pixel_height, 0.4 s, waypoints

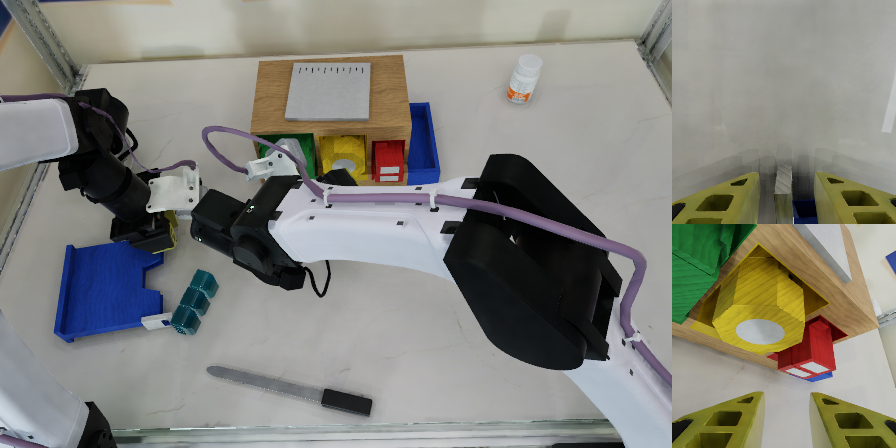R -20 519 398, 39 38 84, 70 -71 0, 21. L -282 594 374, 22 97 5, 14 2 -99, 26. Camera 619, -4 84 54, 100 5 0

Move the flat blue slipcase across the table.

R340186101500500500499 L171232026499497500499
